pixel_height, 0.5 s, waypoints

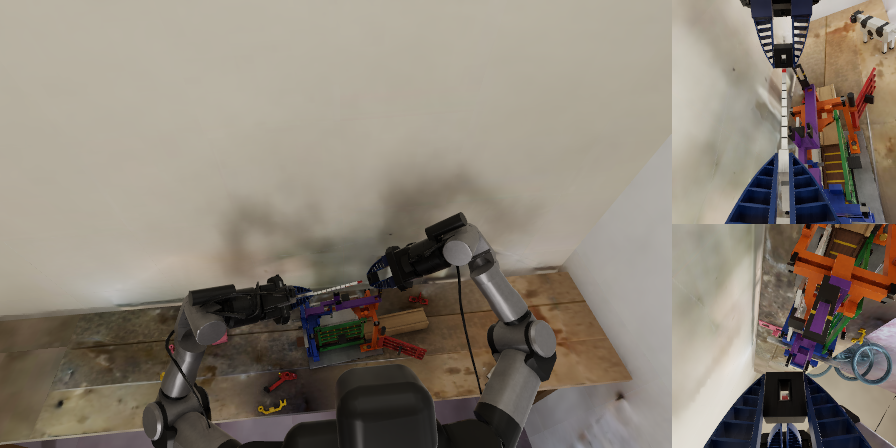R 77 867 527, -69 71 10, 25 37 -89, 30. L -103 843 466, 79 45 41, 25 39 -89, 8. Camera 1203, -2 76 65, 100 3 0

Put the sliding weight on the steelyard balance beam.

R367280334508510480470 L307295360500500500492
